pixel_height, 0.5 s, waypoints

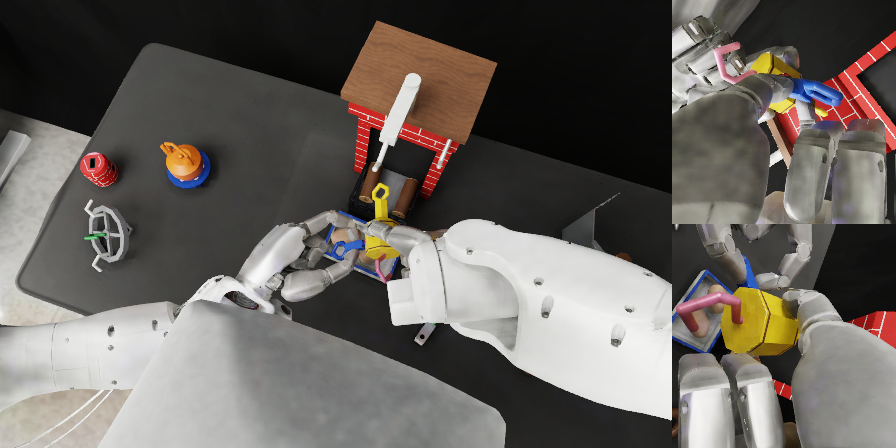R 62 622 187, -74 60 29, -62 -78 5, 44, tips -50 -72 198, -49 -125 198, -22 -77 96, -3 -81 91, 17 -87 82. L 29 643 184, 97 20 9, -9 0 100, 9, tips -37 93 189, -37 110 190, -17 82 97, 2 84 90, 22 86 82. Camera 875, 0 95 32, 100 0 0

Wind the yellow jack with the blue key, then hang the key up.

R381239253499501500456t500500500i500500500m500500500l500500500 L352246225500500499491t500500500i500500500
